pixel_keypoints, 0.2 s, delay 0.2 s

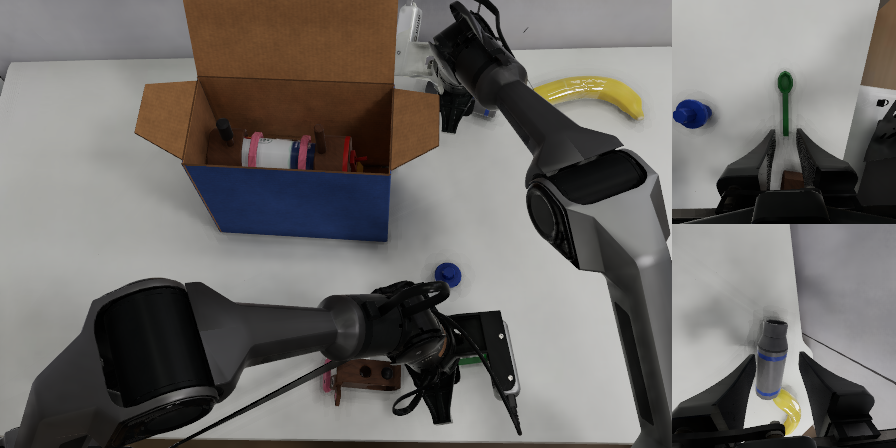R 179 -207 955, 15 -2 99, 18 -98 -5, 54. L 132 174 817, 30 36 89, 13 90 -41, 27. Camera 851, -5 -40 -92

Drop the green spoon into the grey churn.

R620272518612338516622261517 L591679509612735507604675509
